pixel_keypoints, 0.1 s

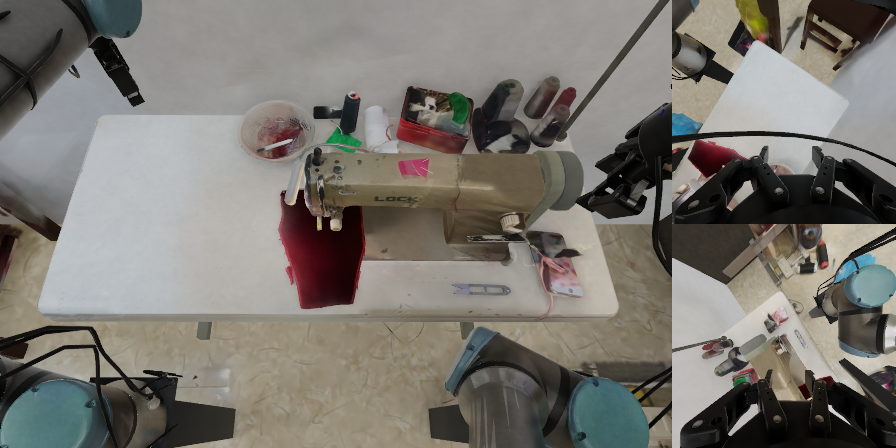R 334 -50 536, -5 25 97, -56 80 -23, 55. L -366 -242 745, 3 45 89, -55 -74 39, 73. Camera 853, 1 -43 -90

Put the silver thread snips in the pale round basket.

R831387493764418493746480495 L240201472269266478291318475
